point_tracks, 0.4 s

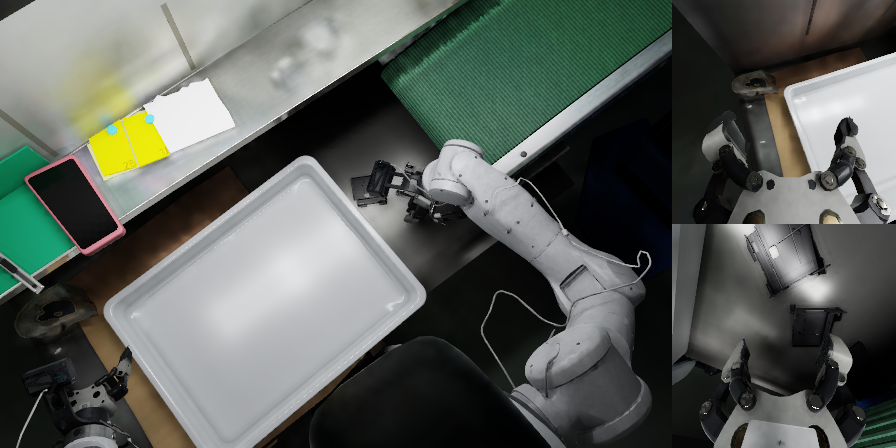R 169 -54 1307, -20 15 97, 30 -93 20, 98. L -423 240 1048, -29 -61 74, 93 -36 7, 120. Camera 1305, 0 -23 -97
0: (433.9, 187.2, 1.190)
1: (406.7, 224.3, 1.294)
2: (421.7, 173.7, 1.319)
10: (90.6, 421.9, 0.959)
11: (130.0, 347.8, 1.053)
12: (52.1, 378.0, 1.043)

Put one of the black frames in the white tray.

0: (419.9, 163.7, 1.200)
1: (400.5, 203.0, 1.308)
2: (412.5, 152.1, 1.328)
